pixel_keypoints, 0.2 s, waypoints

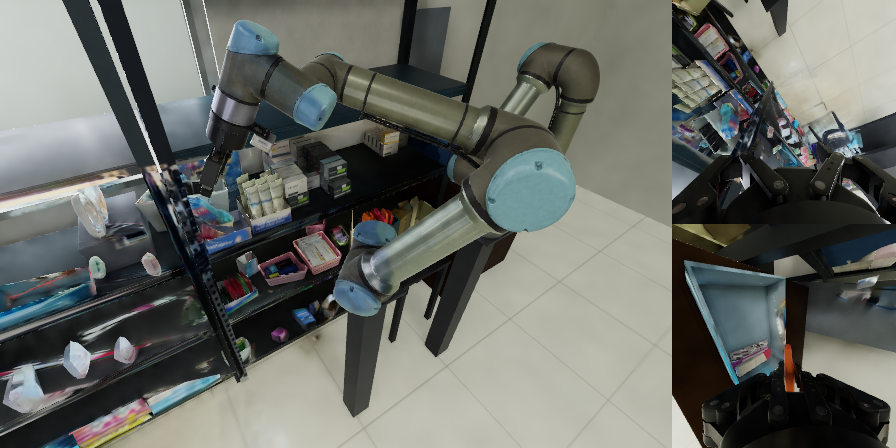R 782 -350 1610, -19 -13 97, -28 -94 -18, 20. L -269 -87 690, -46 68 57, 0 64 -77, 88. Camera 785, 1 -77 -64

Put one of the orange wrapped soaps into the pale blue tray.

R673399510655403507655396509 L391371500369462500384421500
